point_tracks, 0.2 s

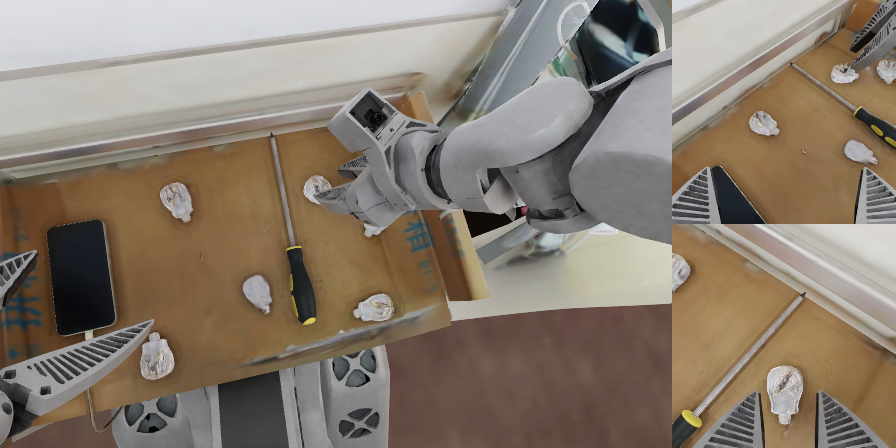R -3 -56 555, -43 -3 90, 62 -74 27, 45. L -244 71 375, 18 -33 93, 86 52 2, 119. Camera 588, 15 -22 -96
0: (377.9, 179.3, 0.446)
1: (320.0, 201.8, 0.546)
2: (348.0, 169.7, 0.564)
10: (-51.1, 386.3, 0.264)
11: (147.1, 333.5, 0.376)
12: (23.4, 260.6, 0.374)

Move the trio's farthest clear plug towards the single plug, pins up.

0: (364.5, 181.6, 0.470)
1: (310.6, 202.9, 0.569)
2: (338.3, 171.5, 0.587)
10: (-51.0, 386.6, 0.264)
11: (147.2, 333.4, 0.376)
12: (23.3, 260.6, 0.373)
